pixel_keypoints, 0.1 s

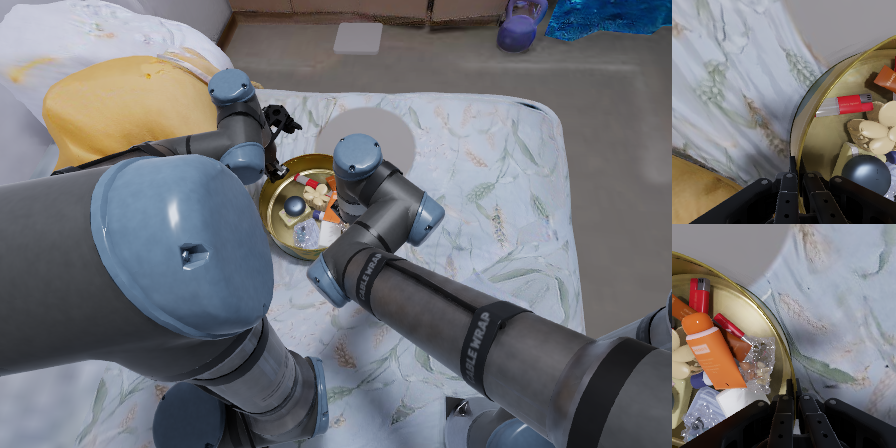R 52 13 791, 7 38 92, 83 50 -27, 4. L -163 -120 859, 6 38 92, 83 50 -26, 4. Camera 809, -6 -42 -91

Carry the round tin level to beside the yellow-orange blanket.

R521477502512500507531517497 L425393504446440499430427508
